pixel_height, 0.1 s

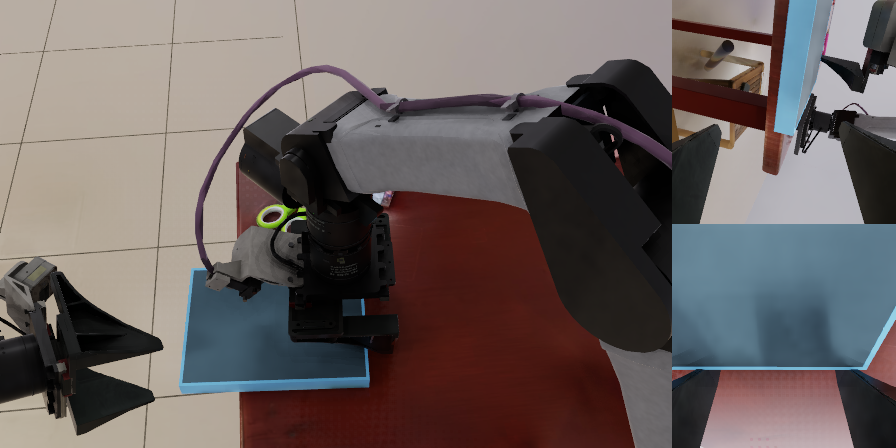R 43 639 382, 3 100 -1, -2 1 100, 87. L -190 638 314, 85 29 43, 25 -96 15, 87. Camera 653, 0 79 61, 100 0 0

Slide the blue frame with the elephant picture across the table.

R376309015499501501500
